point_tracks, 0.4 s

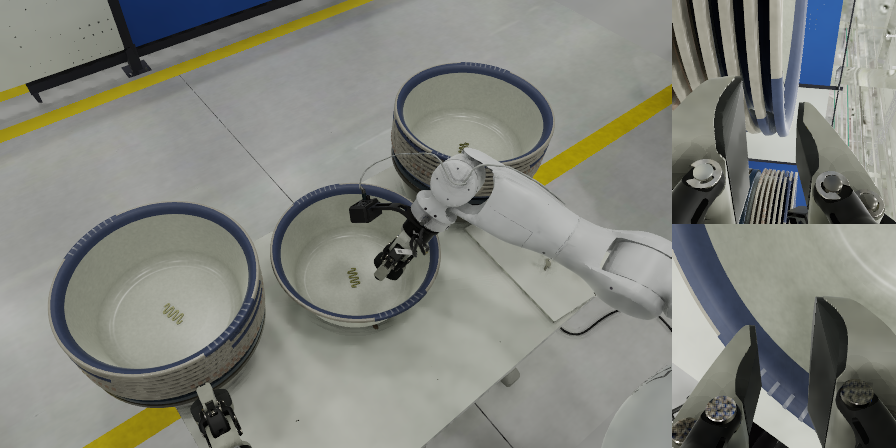R 89 95 1030, -50 71 50, 44 -29 85, 21. L -195 255 799, -49 -58 65, -7 -71 -70, 20. Camera 1043, 0 -62 -78
0: (417.9, 229.3, 0.970)
1: (378.3, 277.0, 1.012)
2: (386.0, 269.1, 1.047)
10: (235.9, 464.2, 0.722)
11: (203.1, 387.5, 0.785)
12: (209.5, 400.6, 0.813)

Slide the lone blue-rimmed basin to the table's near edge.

0: (417.4, 231.8, 0.976)
1: (378.1, 279.0, 1.019)
2: (385.6, 271.2, 1.053)
10: (234.3, 461.3, 0.724)
11: (201.6, 385.0, 0.787)
12: (208.2, 398.1, 0.815)
